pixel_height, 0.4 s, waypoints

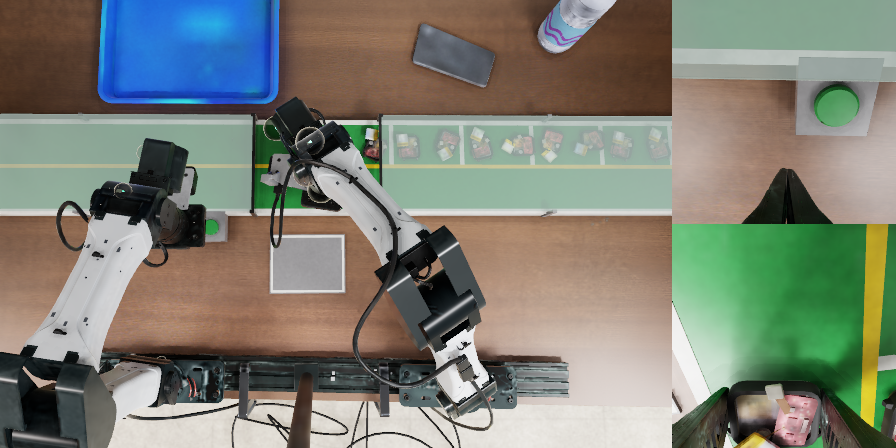R 3 952 181, 3 100 -2, 17 1 99, 42. L -233 907 97, 0 100 -3, 100 0 0, 0. Camera 998, 2 99 12, 100 -2 0

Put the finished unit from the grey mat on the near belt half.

R325187050501500501492 L184232092500500500500
